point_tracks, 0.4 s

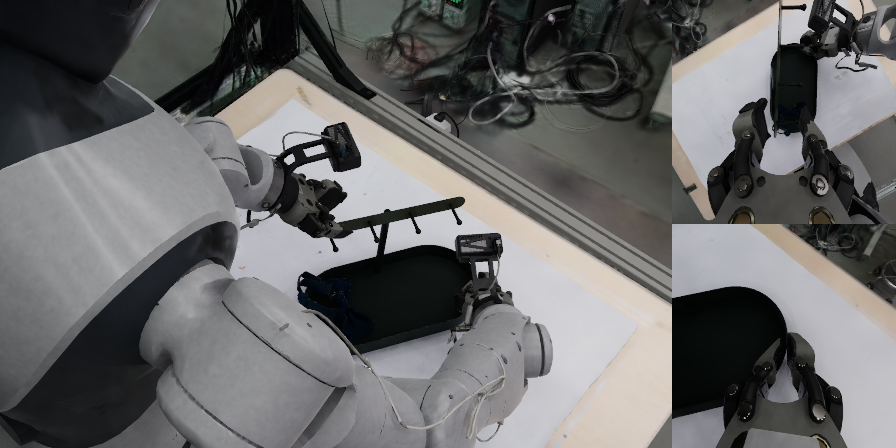R 231 103 1378, -4 -30 95, 100 -6 2, 6. L 3 -7 1217, 65 28 71, 32 75 -58, 40. Camera 1186, 0 -61 -79
0: (491.7, 315.7, 1.263)
1: (468.1, 286.8, 1.377)
2: (483.9, 285.8, 1.378)
10: (280.8, 194.1, 1.132)
11: (344.6, 234.7, 1.200)
12: (331.5, 204.0, 1.235)

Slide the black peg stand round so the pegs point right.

0: (499.9, 314.0, 1.269)
1: (473.3, 285.9, 1.382)
2: (485.2, 284.7, 1.383)
10: (280.8, 194.2, 1.132)
11: (344.6, 234.6, 1.200)
12: (331.5, 204.0, 1.234)
